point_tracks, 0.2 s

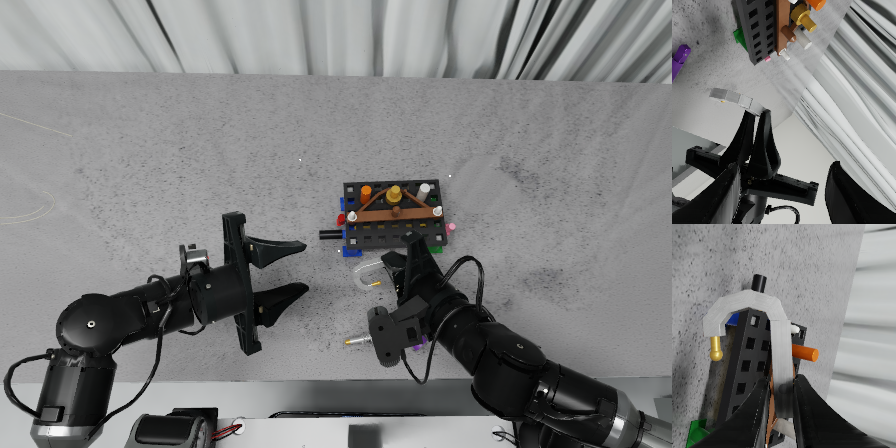R 78 54 603, -43 -41 81, -25 -80 -54, 11. L -51 54 535, 80 -23 56, -6 -95 -30, 48. Camera 740, 0 -37 -93
0: (446.7, 312.4, 0.506)
1: (393.9, 271.3, 0.611)
2: (389.9, 254.7, 0.595)
10: (200.1, 299.2, 0.468)
11: (292.2, 242.0, 0.525)
12: (297.2, 292.8, 0.545)

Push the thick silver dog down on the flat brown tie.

0: (443.6, 319.1, 0.496)
1: (384.6, 269.3, 0.591)
2: (379.9, 260.5, 0.578)
10: (202.4, 295.4, 0.460)
11: (295.5, 239.6, 0.520)
12: (305.0, 293.2, 0.528)
